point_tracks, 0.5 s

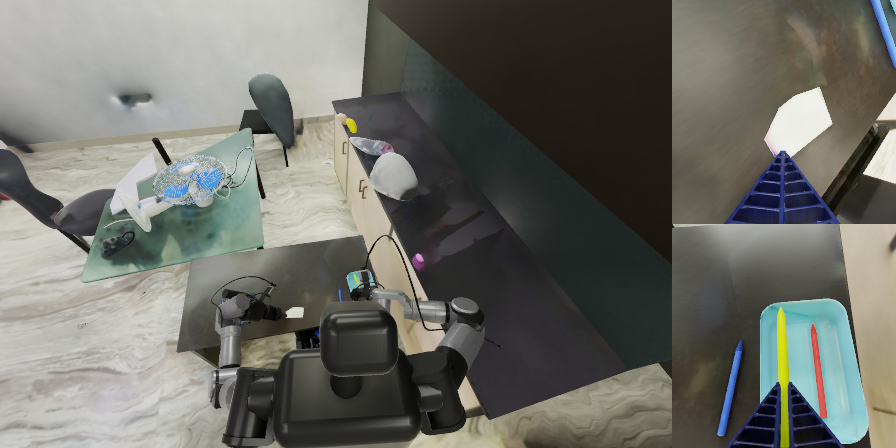R 108 289 1241, -18 -5 98, 98 -12 18, 8. L -227 410 1263, 60 29 74, 78 0 -63, 0. Camera 1259, 0 -62 -78
0: (368.5, 297.7, 1.123)
1: (357.4, 289.9, 1.239)
2: (363.5, 288.9, 1.244)
10: (264.5, 313.6, 1.174)
11: (287.1, 315.5, 1.257)
12: (284.1, 314.6, 1.270)

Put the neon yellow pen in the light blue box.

0: (373.6, 298.6, 1.142)
1: (363.5, 289.3, 1.258)
2: (367.8, 288.4, 1.261)
